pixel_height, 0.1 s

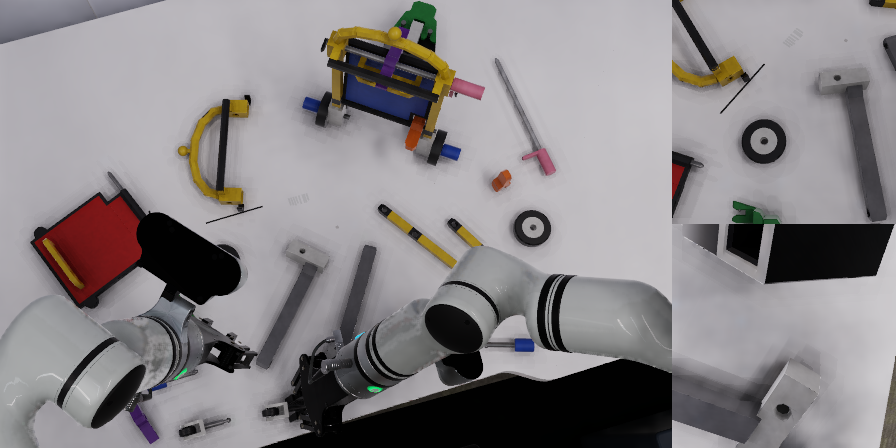R -42 962 44, -47 86 -22, 23 -12 -96, 14. L -127 873 114, 12 97 19, 86 -1 -51, 25. Camera 978, 0 97 26, 100 0 0

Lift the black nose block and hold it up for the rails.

R306402030500500500499 L230334114503512497536
